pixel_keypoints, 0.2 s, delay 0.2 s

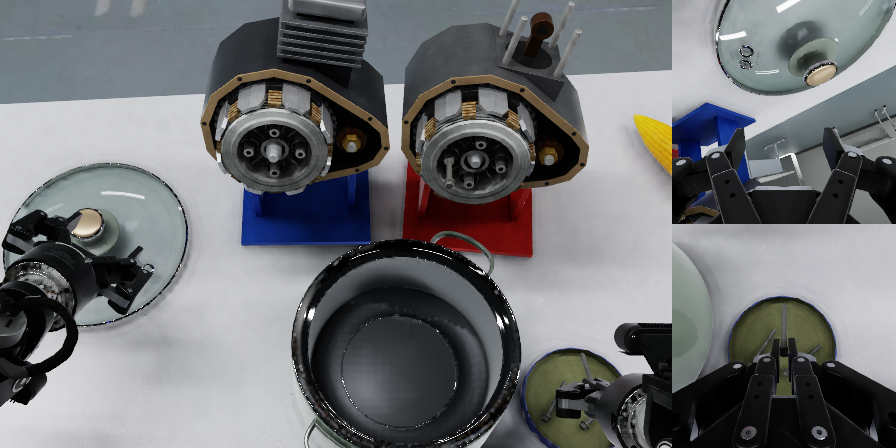R 282 180 847, -1 3 100, 100 2 1, 10. L -255 15 865, 11 -32 94, -86 -51 -7, 74. Camera 902, 0 -46 -89

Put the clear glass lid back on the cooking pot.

R800799520750767517768767517 L200572523214508529286548520
